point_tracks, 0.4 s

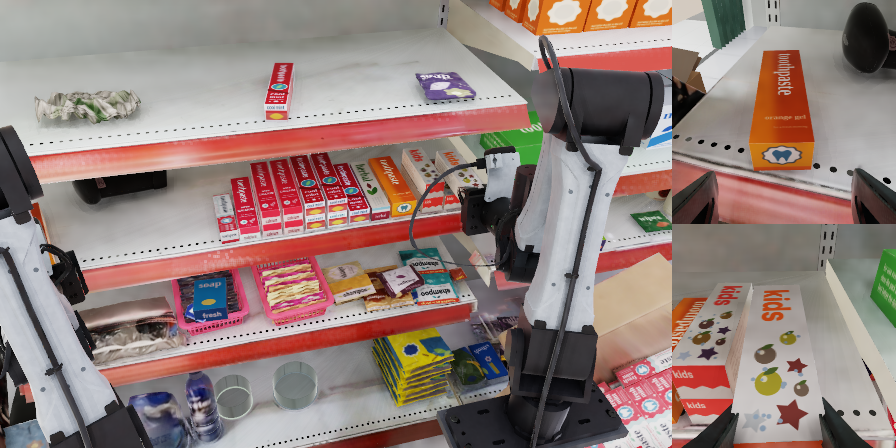R 228 -55 933, -24 -43 87, 97 -15 19, 33. L -438 64 811, -48 -34 81, 87 -31 38, 67. Camera 605, 0 -78 -63
0: (507.8, 222.0, 0.829)
1: (457.1, 193.5, 0.928)
2: (486.0, 189.2, 0.938)
10: (40.2, 305.7, 0.714)
11: (67.8, 257.7, 0.828)
12: (3.3, 278.2, 0.794)

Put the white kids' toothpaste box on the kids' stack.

0: (506.7, 220.4, 0.830)
1: (458.1, 191.4, 0.929)
2: (484.0, 187.5, 0.938)
10: (40.1, 305.5, 0.714)
11: (67.2, 257.8, 0.827)
12: (3.8, 277.9, 0.794)
